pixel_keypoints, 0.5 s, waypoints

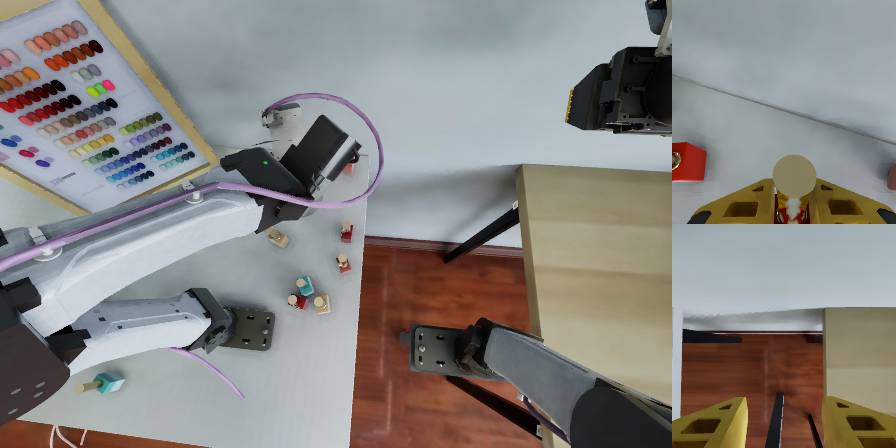R 294 -127 336, 8 -18 98, 100 7 -7, 34. L -80 -121 552, -19 -47 86, 97 -23 8, 13. Camera 606, -6 -31 -95

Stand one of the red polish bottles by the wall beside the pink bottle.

R876282500736328500791330499 L466441587483378524472377532
